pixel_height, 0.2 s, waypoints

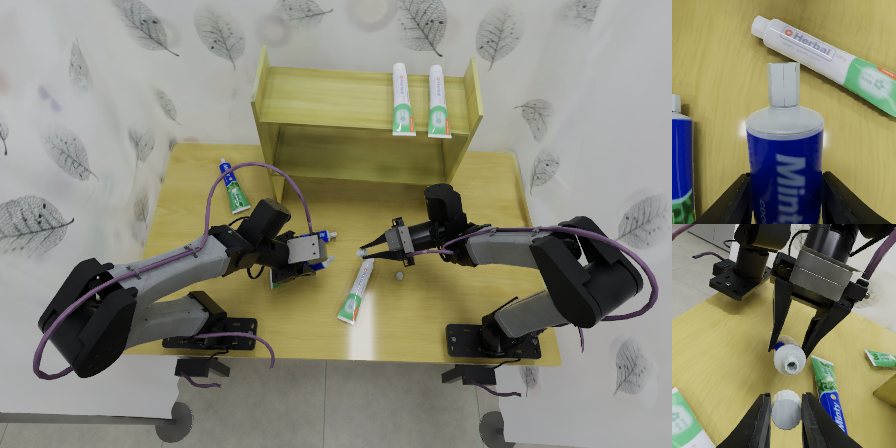R 77 770 333, -96 23 -19, -26 -36 89, 15. L -49 833 327, 63 77 9, 12 2 -99, 34. Camera 924, 1 89 46, 100 -1 0

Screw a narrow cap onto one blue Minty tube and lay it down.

R359253166512486512493 L317261115510516487480
